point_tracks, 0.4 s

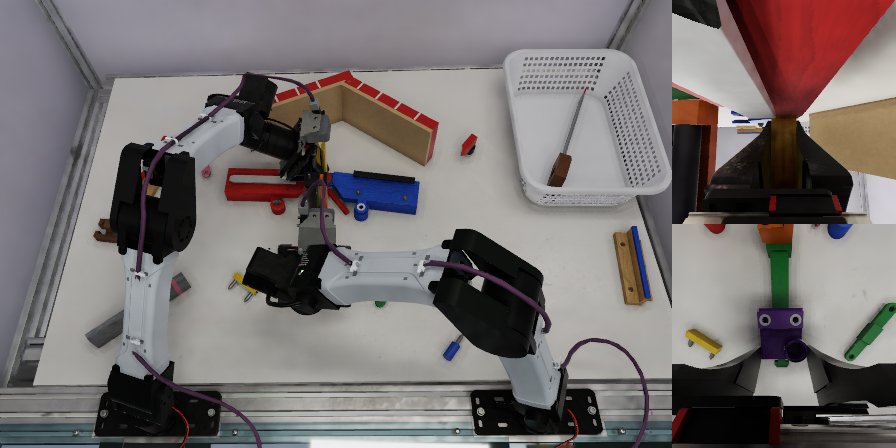R -34 111 979, 5 -15 99, 100 3 -5, 69. L -24 -102 1067, 88 28 39, 7 -87 48, 22. Camera 929, -3 -50 -87
0: (310.8, 306.2, 0.861)
1: (292.1, 285.6, 0.981)
2: (342.3, 287.2, 0.977)
10: (266.3, 150.6, 1.021)
11: (324.6, 162.5, 1.077)
12: (322.9, 180.4, 1.057)

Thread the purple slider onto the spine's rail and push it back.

0: (310.7, 283.1, 0.881)
1: (304.9, 263.3, 1.000)
2: (331.0, 264.5, 0.998)
10: (266.3, 151.8, 1.020)
11: (324.2, 168.6, 1.070)
12: (323.4, 177.1, 1.060)
